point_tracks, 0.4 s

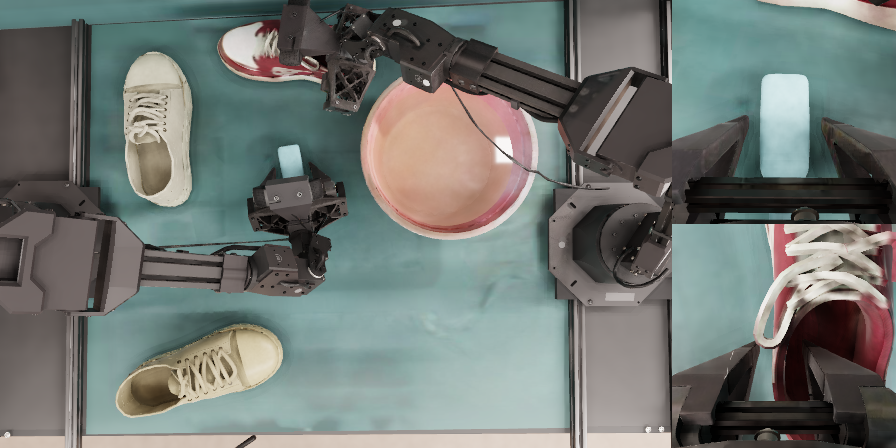R -9 -244 813, -35 -2 94, 15 -99 3, 33. L -72 -88 824, -14 -80 59, 98 -17 0, 55. Camera 854, 0 -3 -100
0: (359.9, 52.0, 0.701)
1: (328.2, 90.0, 0.812)
2: (332.9, 58.4, 0.814)
10: (299.7, 229.0, 0.753)
11: (314.9, 166.7, 0.824)
12: (270.1, 174.7, 0.824)

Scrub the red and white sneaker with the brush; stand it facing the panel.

0: (359.8, 52.0, 0.700)
1: (329.6, 80.1, 0.812)
2: (331.4, 68.1, 0.812)
10: (299.9, 229.1, 0.752)
11: (301.9, 169.1, 0.823)
12: (282.0, 172.8, 0.823)
